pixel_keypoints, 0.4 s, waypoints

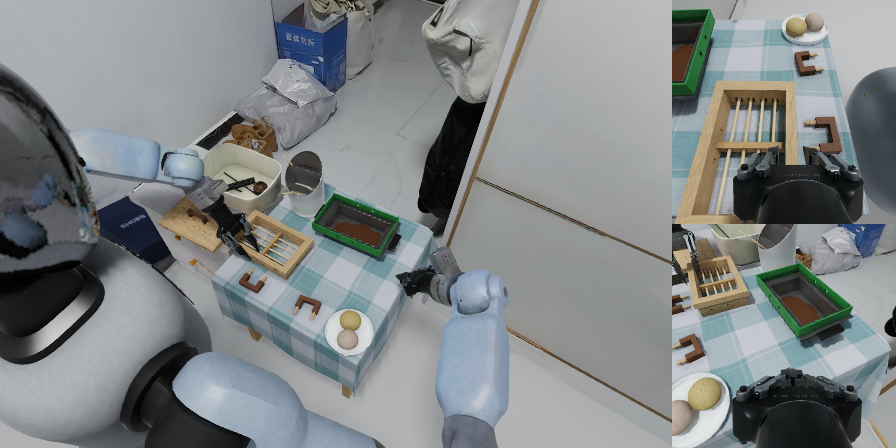R 157 133 1050, -38 0 92, 83 -44 34, 1. L -232 82 1159, 49 75 45, -53 66 -53, 34. Camera 1001, 0 -62 -78

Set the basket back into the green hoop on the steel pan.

R589587500557582499566574501 L392496501415548508420541493
